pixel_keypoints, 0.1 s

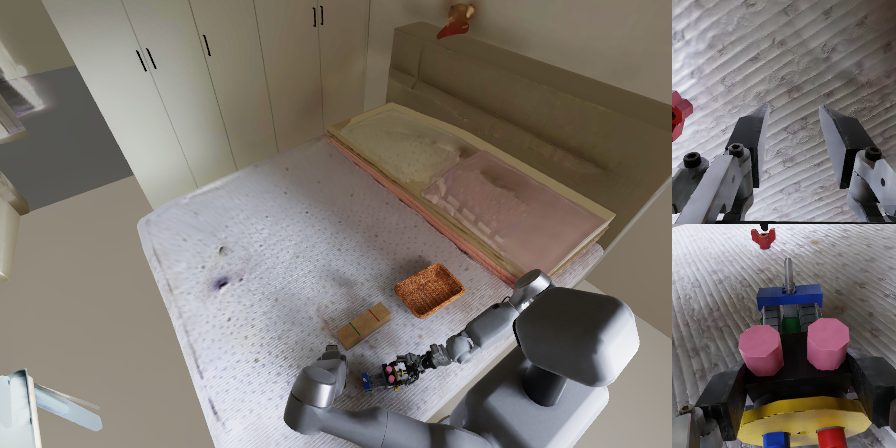R 206 599 1382, -85 45 26, -18 -72 67, 64. L -11 630 1331, -1 62 78, 100 -4 4, 34. Camera 1495, 0 -69 -73

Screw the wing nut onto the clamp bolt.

R580711500554739505550715495 L489738497498751496481753496
